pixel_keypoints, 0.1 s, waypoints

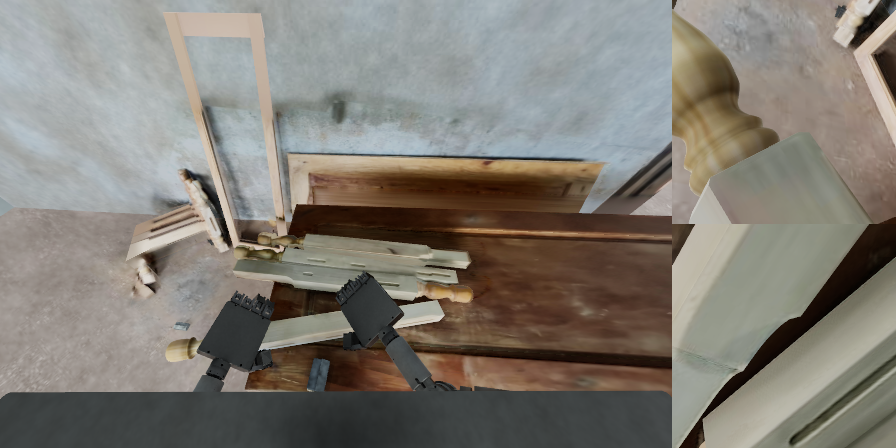R 96 286 711, 39 48 79, -14 87 -46, 96, tips -104 -26 157, -161 -128 149, -139 -150 151, -52 -80 42, -35 -101 42. L -254 329 674, -41 56 73, -37 -83 43, 97, tips -107 34 154, -154 138 146, -131 159 147, -47 84 40, -29 103 41. Base. Camera 851, 0 -69 -72

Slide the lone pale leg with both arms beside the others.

R518626504532611501529665507t500500500i501501500r500500499l500500500 L422654502411640499419697505t500500500m500500500r500500499l500500500 B499500499
